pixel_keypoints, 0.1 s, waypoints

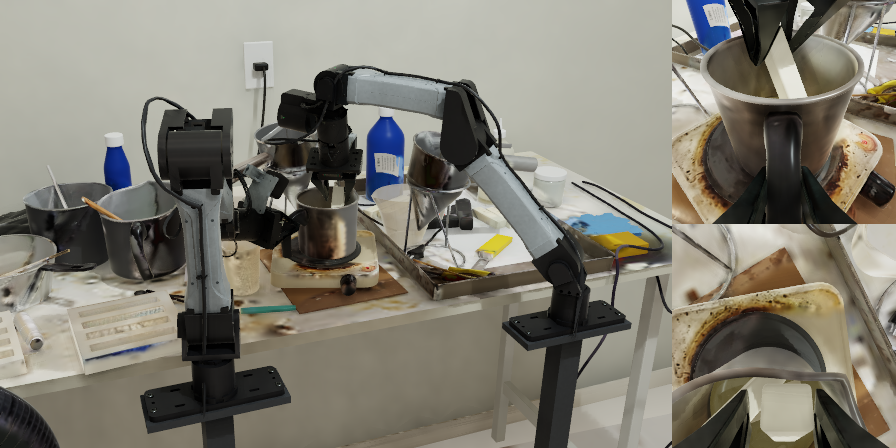R 2 -59 1500, 5 74 67, 99 5 -14, 38. L -86 2 1415, 68 1 73, 70 25 -66, 18. Camera 675, 0 -92 -38

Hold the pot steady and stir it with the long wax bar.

R499380499497452497507453501 L404501499458503504450500495
